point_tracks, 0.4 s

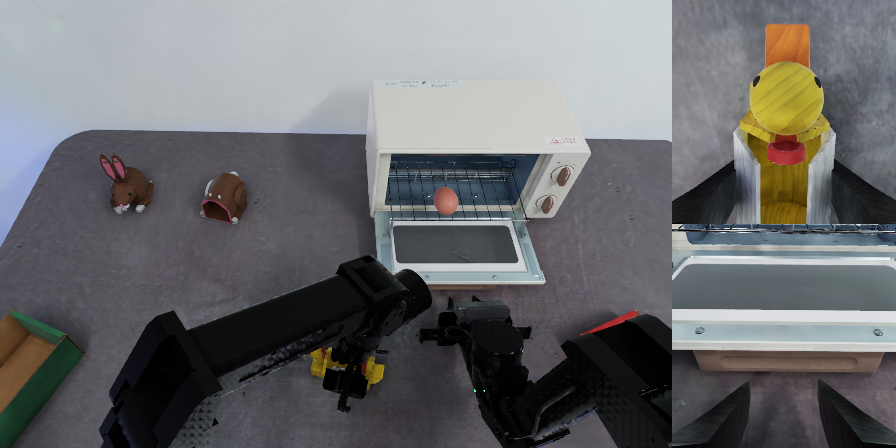R 215 134 797, -2 -51 86, 100 -1 1, 39. L 16 221 728, -14 57 81, 22 -78 59, 50. Camera 739, 1 -62 -79
0: (482.7, 355.9, 0.694)
1: (445.1, 302.9, 0.796)
2: (479.7, 302.5, 0.797)
10: (360.6, 337.2, 0.631)
11: (350.9, 345.4, 0.749)
12: (341.6, 388.1, 0.708)

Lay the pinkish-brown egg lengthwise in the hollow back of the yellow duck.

0: (483.2, 356.3, 0.693)
1: (445.5, 303.1, 0.795)
2: (480.8, 302.8, 0.796)
10: (359.4, 338.2, 0.633)
11: (345.5, 358.9, 0.738)
12: (341.8, 375.6, 0.721)
